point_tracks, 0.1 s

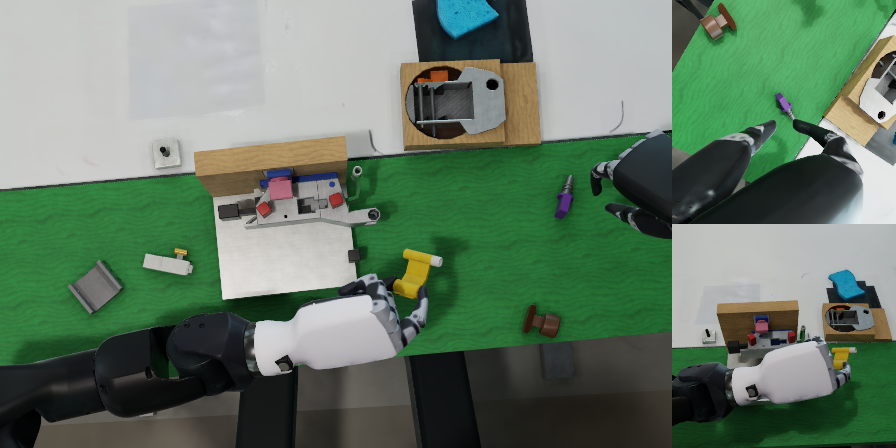R 306 -27 1090, -26 12 96, -62 -78 -7, 16, tips 7 99 171, 8 135 185, -6 94 121, -25 98 124, -43 98 120. L 76 69 1019, 55 -56 62, 82 23 -53, 27, tips 5 115 163, 5 166 168, 14 113 108, 34 116 106, 51 119 104. Camera 1218, 0 -13 -99
0: (665.2, 183.3, 0.975)
1: (612.7, 212.6, 1.091)
2: (593.8, 187.8, 1.088)
3: (0.007, 0.099, 0.171)
4: (0.008, 0.135, 0.185)
5: (-0.006, 0.094, 0.121)
6: (-0.025, 0.098, 0.124)
7: (-0.043, 0.098, 0.120)
10: (345.2, 360.9, 0.945)
11: (425.5, 293.9, 1.007)
12: (388.1, 282.4, 1.031)
13: (0.005, 0.115, 0.163)
14: (0.005, 0.166, 0.168)
15: (0.014, 0.113, 0.108)
16: (0.034, 0.116, 0.106)
17: (0.051, 0.119, 0.104)

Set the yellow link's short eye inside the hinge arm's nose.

0: (666.0, 181.9, 0.972)
1: (614.4, 213.0, 1.089)
2: (592.9, 184.7, 1.086)
3: (0.007, 0.100, 0.171)
4: (0.008, 0.134, 0.185)
10: (374.7, 340.2, 0.940)
11: (446.9, 276.1, 1.008)
12: (431.1, 272.4, 1.020)
14: (0.005, 0.167, 0.168)
